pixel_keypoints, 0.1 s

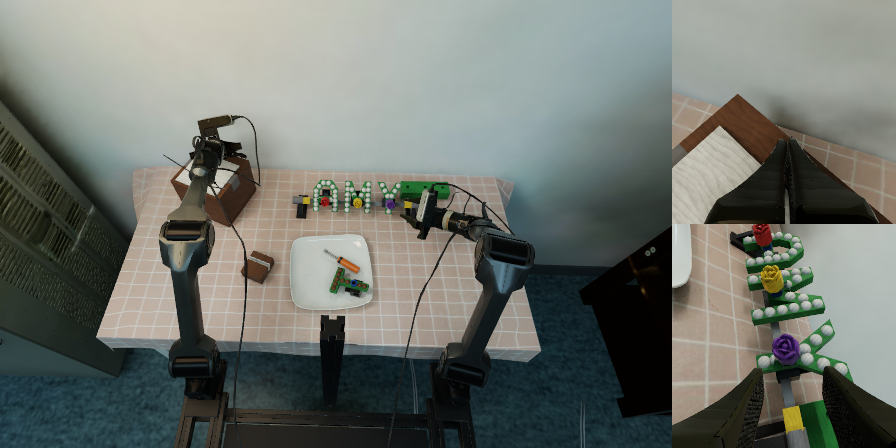R 211 -45 1120, -72 -28 64, 20 -96 -19, 42. L -356 -225 1145, -22 -21 95, 96 -23 17, 0. Camera 1019, 2 -54 -84

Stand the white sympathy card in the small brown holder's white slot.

R606494500568494501573460499 L383396513390393512383395512
